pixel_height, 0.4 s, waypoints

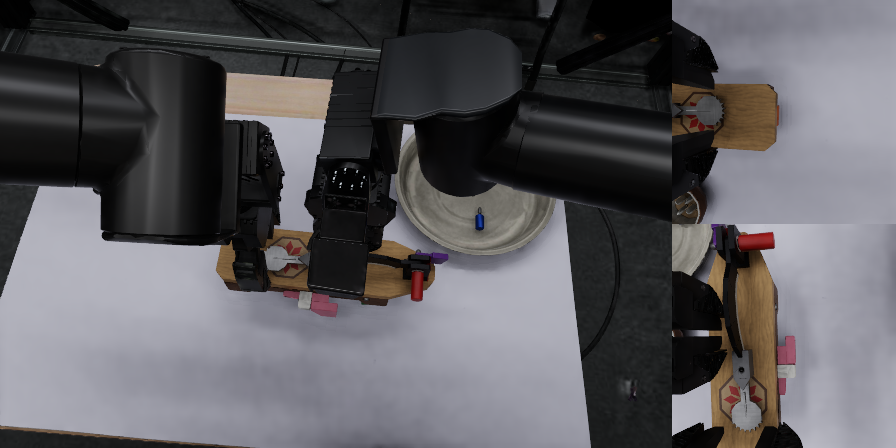R 16 627 258, 0 100 -1, -99 0 14, 6. L -87 623 241, 7 100 1, 10 -1 100, 43. Camera 759, 0 91 41, 100 0 0

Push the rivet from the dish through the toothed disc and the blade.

R348241132500500500499 L235249137500499501501
